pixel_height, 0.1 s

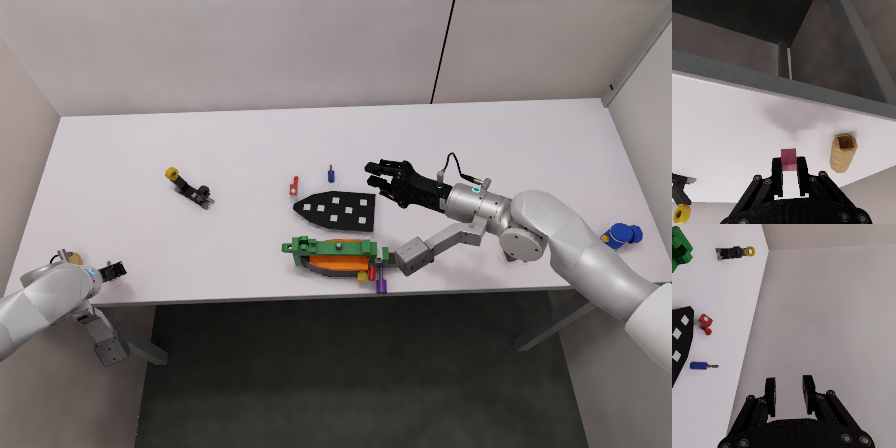R 55 638 431, -83 22 51, -17 -97 15, 25. L -450 822 329, -21 87 45, -91 0 -43, 13. Camera 867, -1 88 47, 100 1 0

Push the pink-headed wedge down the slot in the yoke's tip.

R373175229500500500501 L121271051496492488487
